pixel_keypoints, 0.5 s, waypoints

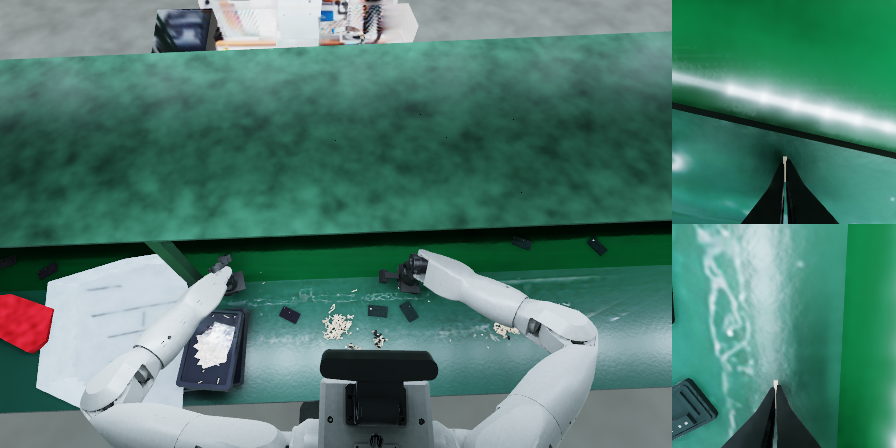R 238 227 1428, -13 48 86, 2 -87 49, 2. L -368 234 1440, -4 34 94, 96 -24 12, 2. Camera 1387, -2 -47 -88

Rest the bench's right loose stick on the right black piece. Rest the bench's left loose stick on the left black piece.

R577575489567594493566590489 L396587478405596479402597480
